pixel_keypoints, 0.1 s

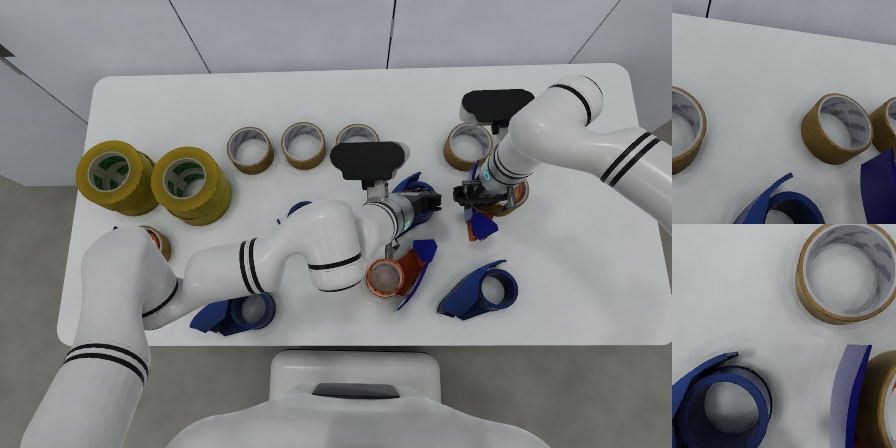R 245 -37 765, 4 24 97, 100 -1 -4, 6. L 145 -51 719, 45 -24 86, 89 5 -45, 0. Camera 849, -4 -24 -97

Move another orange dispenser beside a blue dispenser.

R644434544621466538631468537 L575494516604472510594470511
